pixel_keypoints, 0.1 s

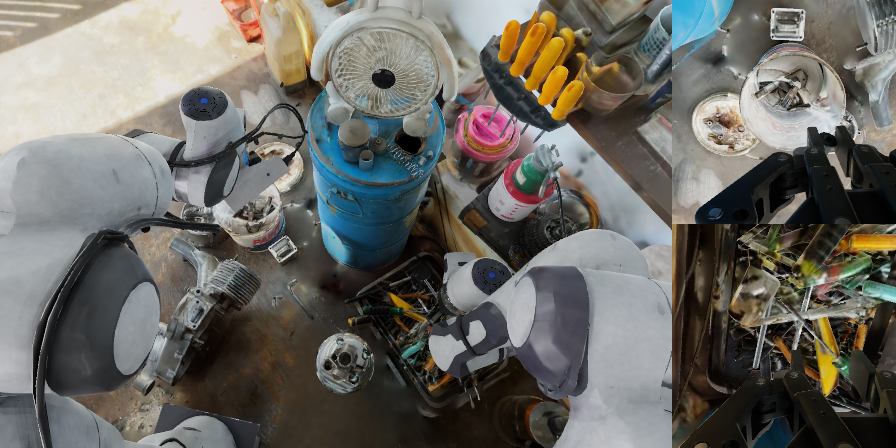R 258 206 1060, -2 34 94, -73 64 -24, 39. L -218 -83 968, -6 28 96, -74 63 -23, 16. Camera 1286, -1 -37 -93

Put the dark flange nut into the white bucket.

R617612500611614499597635501 L396417605402449595408443591
